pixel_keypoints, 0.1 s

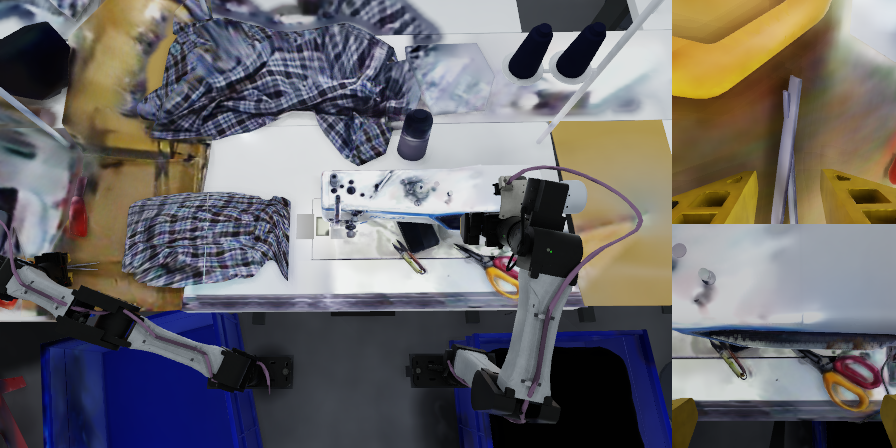R 319 -1 865, 0 -17 99, 100 -2 0, 94. L -710 115 1141, -10 -8 99, -9 -99 -9, 31. Camera 1140, -2 -32 -95

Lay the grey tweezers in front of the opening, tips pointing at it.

R683517500 L206577502227548501231581501
